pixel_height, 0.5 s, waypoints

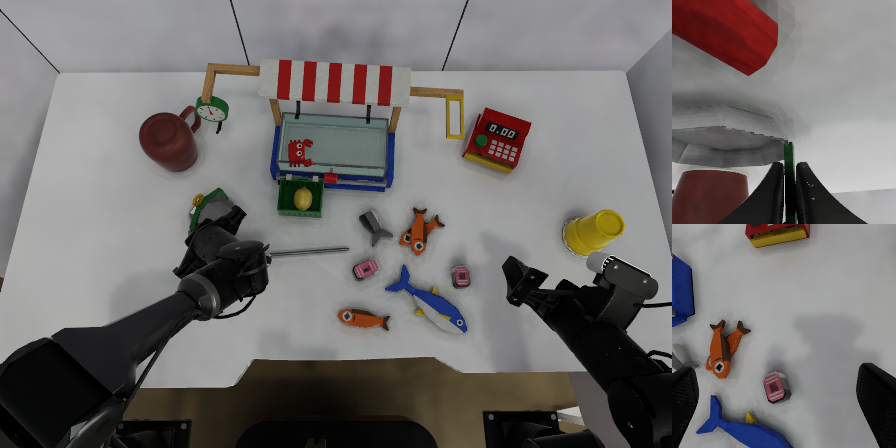R 283 589 115, -9 71 70, 89 37 -26, 90. L -239 719 219, -55 71 44, -63 0 -78, 6. Camera 757, 0 95 31, 100 0 0

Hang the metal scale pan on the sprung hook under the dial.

R539277168500500500499 L192214075501519501495
